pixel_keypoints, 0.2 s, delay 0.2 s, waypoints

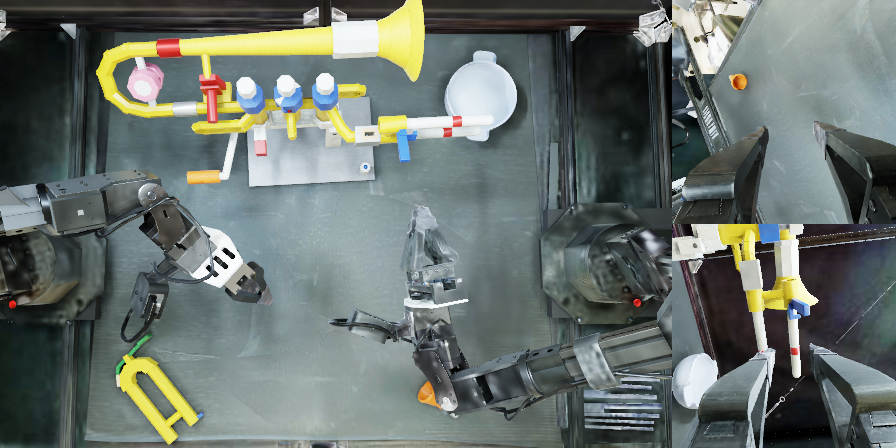R 106 -9 609, -21 -97 8, 9 -10 -99, 25. L -110 97 689, 47 63 61, -59 -29 75, 36. Camera 857, 2 -8 -100

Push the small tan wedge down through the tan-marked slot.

R607631497581492501591485493 L366522540389589544413616554
